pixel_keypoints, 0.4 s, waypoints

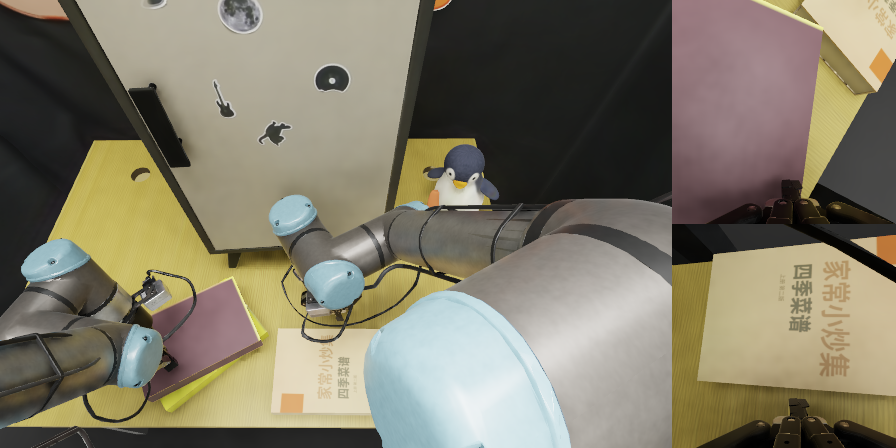R 9 192 840, 26 67 70, -97 17 19, 0. L -324 273 769, 29 72 63, 56 41 -72, 0. Camera 902, -1 -53 -85

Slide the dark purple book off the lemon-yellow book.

R489586499508633500502635499 L246666484297707499297699494
